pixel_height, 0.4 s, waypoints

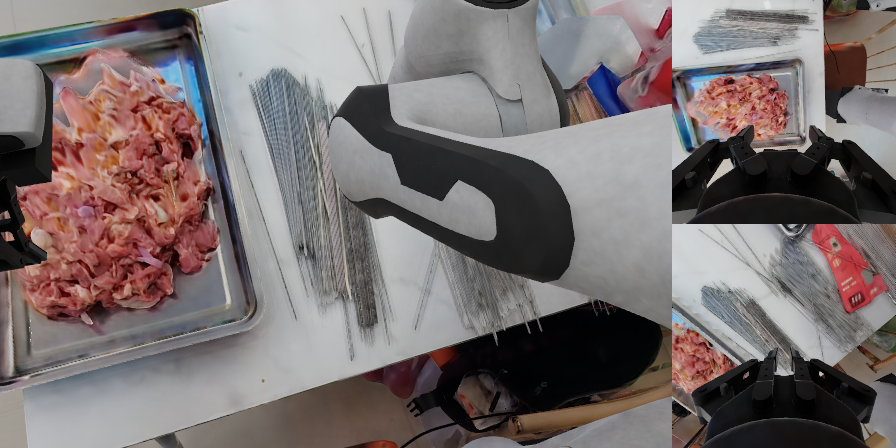R 68 653 344, -12 99 5, 83 13 -55, 19. L -297 533 232, 2 100 0, 16 0 -99, 85. Camera 845, -1 92 38, 100 1 0

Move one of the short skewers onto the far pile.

R354182112502446506501
